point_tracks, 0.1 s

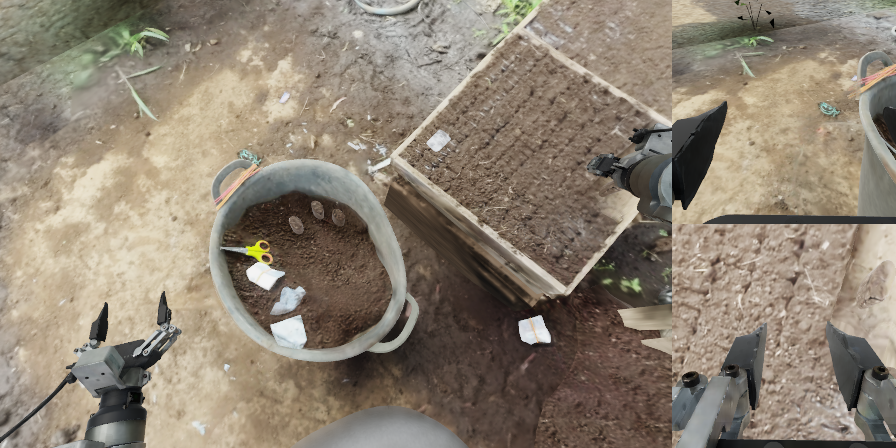R 543 -113 638, 32 -23 92, 87 46 -19, 38. L -346 128 536, -23 -79 57, 97 -21 11, 92. Camera 992, 0 -35 -94
0: (633.2, 173.7, 0.528)
1: (586.2, 163.1, 0.644)
2: (615.2, 175.1, 0.633)
10: (124.2, 372.2, 0.468)
11: (168.6, 290.9, 0.542)
12: (100.9, 306.1, 0.531)

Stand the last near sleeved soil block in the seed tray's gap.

0: (612.3, 176.0, 0.530)
1: (566.1, 165.2, 0.646)
2: (595.2, 175.3, 0.636)
